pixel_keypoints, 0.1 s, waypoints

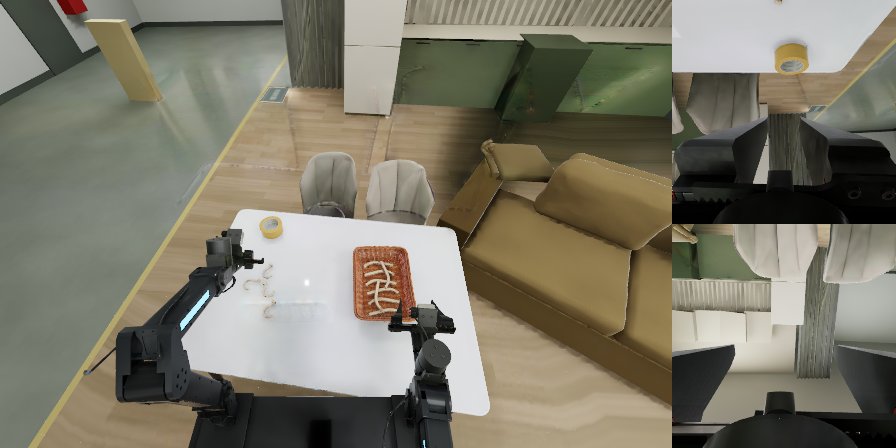R 231 229 766, 9 -66 75, -100 -3 9, 86. L -310 104 896, 1 -14 99, -100 -5 0, 28. Camera 1052, -1 -66 -75

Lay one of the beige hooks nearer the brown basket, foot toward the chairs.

L397558528405546526416548526
